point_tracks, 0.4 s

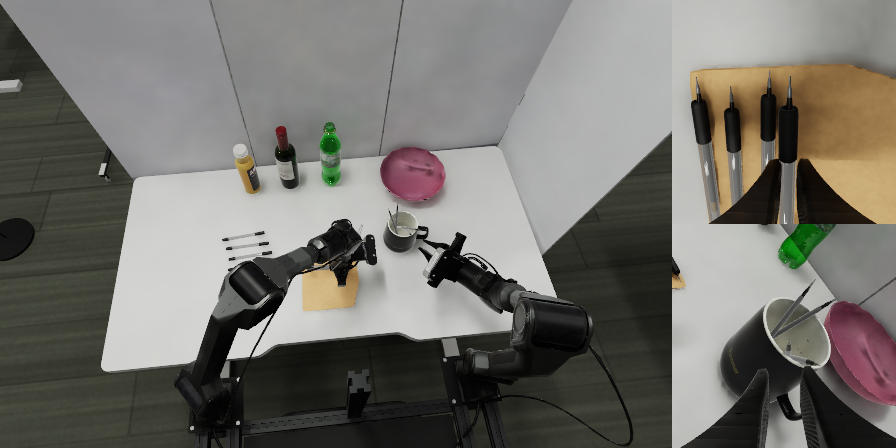R 227 57 1027, -55 -42 72, 47 -87 -14, 16. L 6 116 1104, -7 40 92, 6 92 -39, 8. Camera 1063, -2 -49 -87
0: (463.0, 270.6, 0.940)
1: (422.4, 252.9, 1.029)
2: (429.7, 240.5, 1.024)
10: (341.8, 251.8, 0.995)
11: (338.7, 271.5, 1.099)
12: (338.0, 261.5, 1.110)

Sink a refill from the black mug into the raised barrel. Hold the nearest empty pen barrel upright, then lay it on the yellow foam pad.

0: (463.6, 268.4, 0.945)
1: (421.9, 251.0, 1.031)
2: (429.4, 238.5, 1.026)
10: (342.3, 252.8, 0.993)
11: (337.9, 271.4, 1.098)
12: (337.6, 264.4, 1.106)
